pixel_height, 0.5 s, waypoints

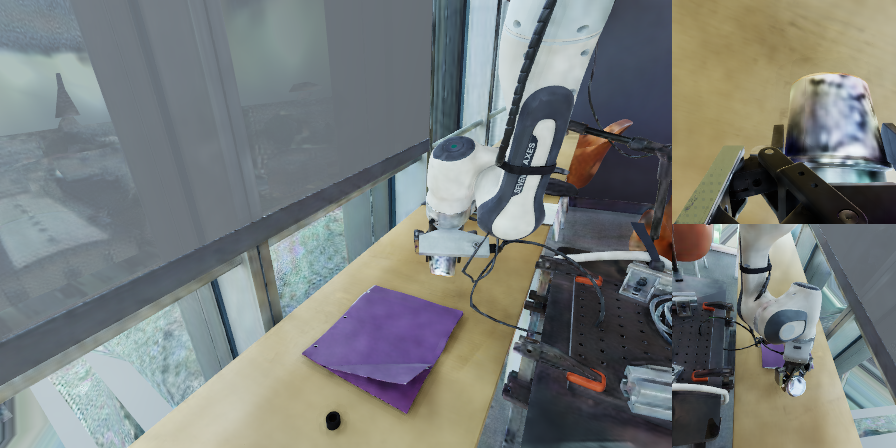R 231 439 721, 9 91 41, -97 -1 23, 72. Camera 517, -4 40 91, 100 9 0

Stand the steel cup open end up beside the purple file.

R438267054546497489461
